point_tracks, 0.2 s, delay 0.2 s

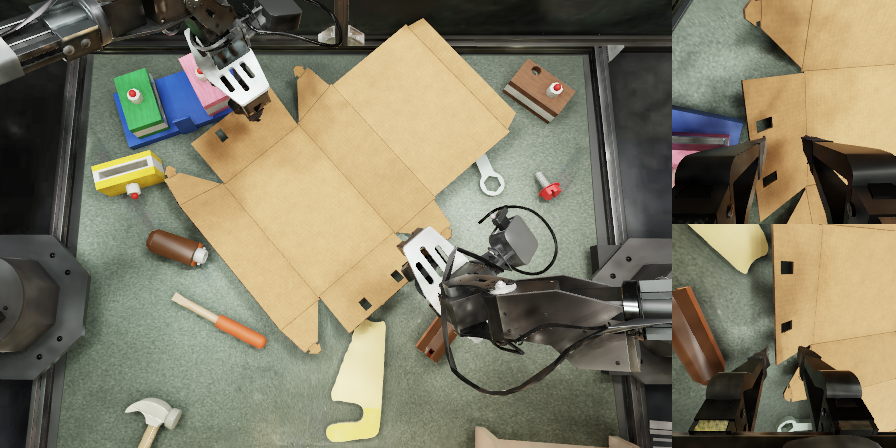R 112 69 642, -18 -7 98, -62 -77 -17, 27. L -129 -171 681, 19 31 93, 58 73 -36, 27. Camera 712, 0 -18 -98
0: (455.1, 292.4, 0.524)
1: (427.1, 286.5, 0.646)
2: (407.2, 261.2, 0.638)
10: (212.5, 54.0, 0.569)
11: (256.6, 117.6, 0.672)
12: (240.2, 97.3, 0.689)

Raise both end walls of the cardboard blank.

0: (453.6, 294.0, 0.519)
1: (424.1, 287.5, 0.640)
2: (404.5, 262.3, 0.632)
10: (213.9, 30.2, 0.572)
11: (258.6, 99.8, 0.671)
12: (242.3, 81.8, 0.690)
